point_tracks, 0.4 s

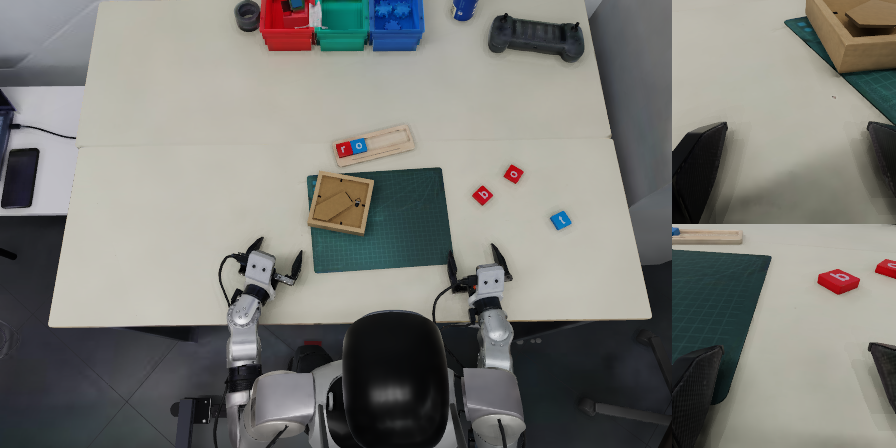R 278 57 1016, -12 -86 49, 99 -15 -2, 82. L -115 50 1028, 35 -75 56, 93 34 -13, 82. Camera 1006, -2 -31 -95
0: (488.4, 307.4, 0.956)
1: (447.3, 255.7, 1.017)
2: (497.2, 248.1, 1.015)
10: (254.1, 296.6, 0.960)
11: (302.9, 257.0, 1.021)
12: (257.4, 239.8, 1.035)

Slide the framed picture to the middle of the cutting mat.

0: (485.8, 289.6, 0.929)
1: (446.7, 243.4, 0.997)
2: (468.2, 235.0, 0.998)
10: (249.3, 278.3, 0.935)
11: (291.6, 240.4, 1.005)
12: (271.8, 230.0, 1.011)
